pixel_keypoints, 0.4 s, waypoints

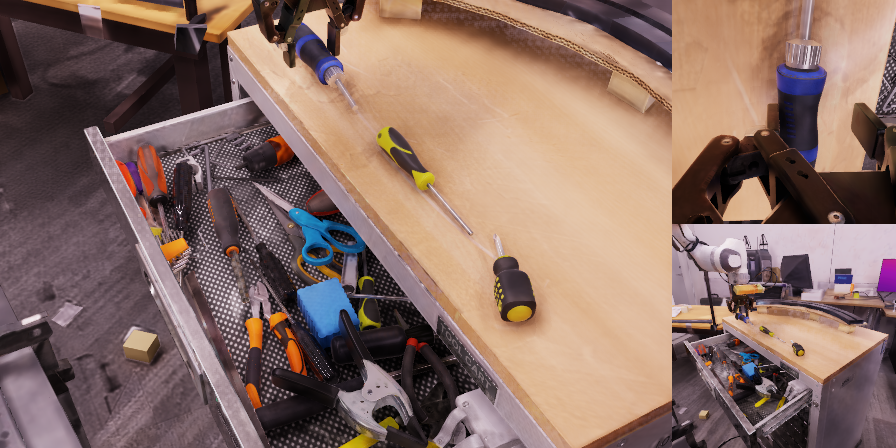R -30 -208 968, -2 69 73, -89 32 -33, 56. Camera 539, 0 -73 -68

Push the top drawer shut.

R416113452440235439421242460
